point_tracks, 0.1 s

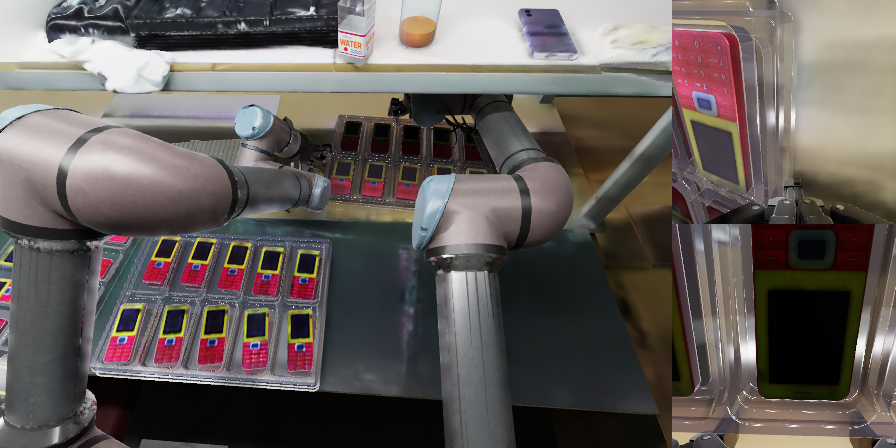R 236 -315 1110, 9 26 96, -99 -10 12, 88. L -33 -177 1012, 47 11 88, -88 15 45, 0. Camera 754, -4 -56 -83
0: (417.0, 99.5, 0.994)
1: (429.7, 123.8, 1.103)
2: (394.6, 121.4, 1.116)
10: (300.8, 149.2, 0.906)
11: (321.2, 162.3, 1.016)
12: (327.4, 160.7, 1.007)

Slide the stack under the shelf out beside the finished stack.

0: (425.7, 103.1, 0.982)
1: (437.5, 127.2, 1.091)
2: (402.0, 125.2, 1.103)
10: (310.7, 155.3, 0.889)
11: (330.2, 167.7, 0.999)
12: (336.7, 166.0, 0.990)
